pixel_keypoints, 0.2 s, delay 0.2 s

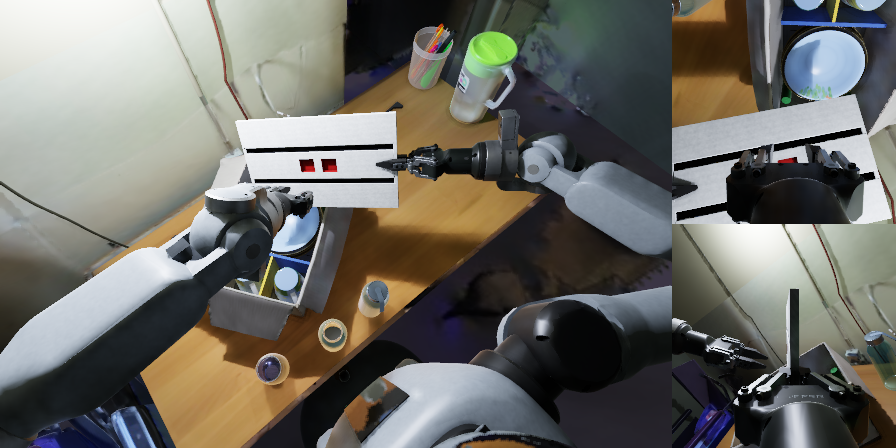R 91 -123 695, -97 -3 25, 23 -55 80, 10. L -75 -64 703, 19 -27 94, -97 -18 14, 43. Camera 963, 0 -39 -92

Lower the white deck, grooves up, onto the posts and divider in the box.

R595417537535426529536423520 L446461494447450500480451499
